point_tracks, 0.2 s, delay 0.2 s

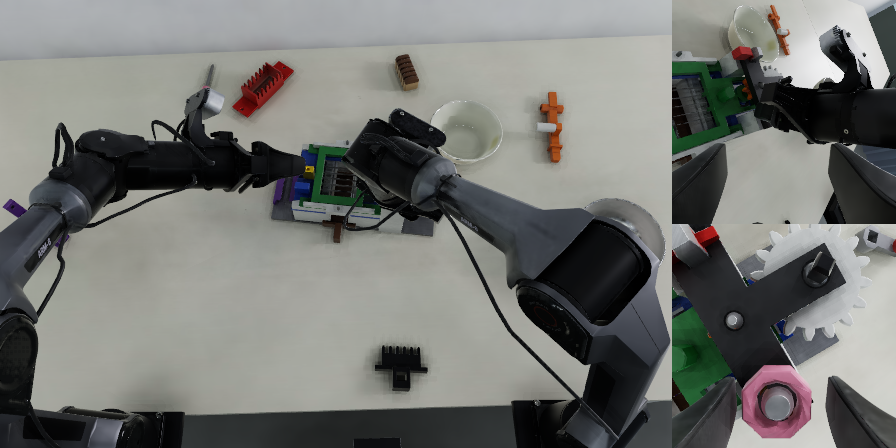R 96 -43 791, 23 16 96, 79 55 -28, 52. L -70 -78 687, 85 -5 52, 52 8 -85, 60. Camera 830, -2 -40 -92
0: (388.3, 176.4, 0.676)
1: (379.6, 183.8, 0.801)
2: (418.5, 208.8, 0.780)
10: (193.2, 164.4, 0.624)
11: (297.2, 164.7, 0.653)
12: (271.0, 165.7, 0.720)

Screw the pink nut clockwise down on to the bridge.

0: (389.5, 173.5, 0.666)
1: (379.0, 179.9, 0.791)
2: (418.5, 205.5, 0.773)
10: (193.2, 164.3, 0.624)
11: (297.2, 164.7, 0.653)
12: (271.0, 165.7, 0.720)
